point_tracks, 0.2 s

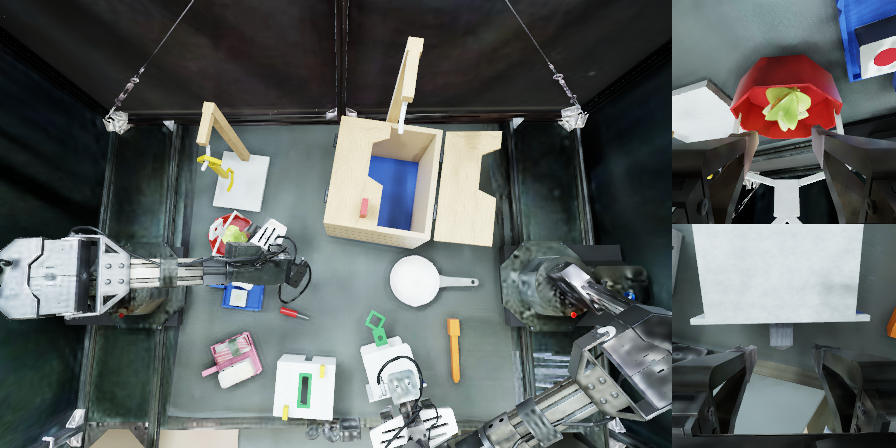R 135 370 720, -1 2 100, 97 -25 2, 42. L -214 40 807, -51 -16 84, -50 86 -14, 39. Camera 881, -2 -17 -98
0: (416.6, 441.1, 0.600)
1: (387.9, 410.3, 0.719)
2: (417.2, 402.4, 0.720)
10: (259.3, 253.8, 0.705)
11: (234.9, 253.0, 0.802)
12: (248.8, 230.4, 0.811)

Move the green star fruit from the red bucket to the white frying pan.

0: (416.5, 442.7, 0.602)
1: (387.4, 411.4, 0.722)
2: (416.8, 403.0, 0.723)
10: (258.2, 254.2, 0.702)
11: (234.4, 253.8, 0.800)
12: (248.5, 230.9, 0.808)
